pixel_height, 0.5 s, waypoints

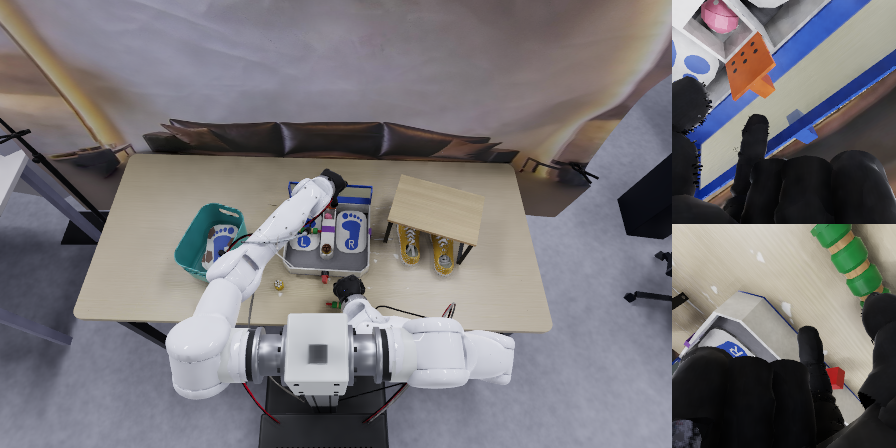R 54 1217 412, 1 100 0, -2 0 -100, 34, tips -47 -123 197, -26 -163 198, -42 -128 96, -29 -131 86, -8 -124 84. L 2 1137 745, 16 98 -13, 15 11 98, 35, tips -20 130 202, -13 170 188, -28 134 93, -16 135 89, 2 128 78. Camera 1279, 1 87 49, 100 -1 0

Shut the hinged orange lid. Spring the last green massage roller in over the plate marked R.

R349301056500503500503t500500500i500501500l500500500 L333198142500500500502t500500500i500500500
